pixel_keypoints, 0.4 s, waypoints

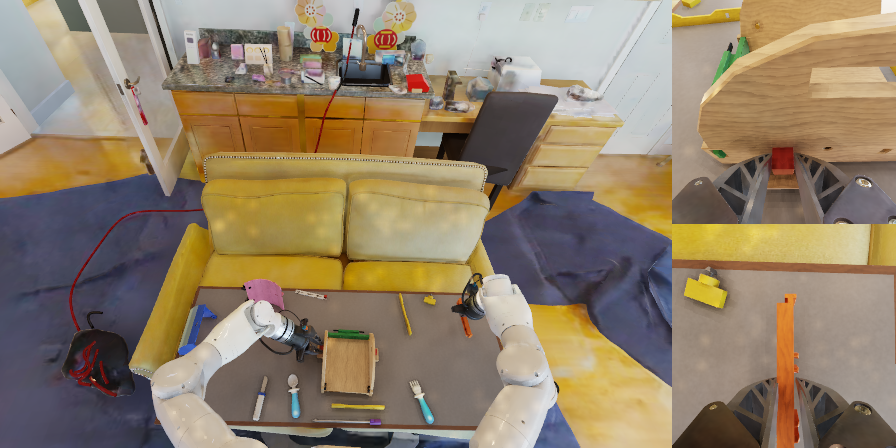R 475 342 1296, -4 46 89, 100 0 4, 12. L -53 436 1226, 69 51 51, -5 74 -67, 15. Camera 1451, 3 -67 -74

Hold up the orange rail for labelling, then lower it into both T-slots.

R640626500625638500629637500 L460667500484695497485675504
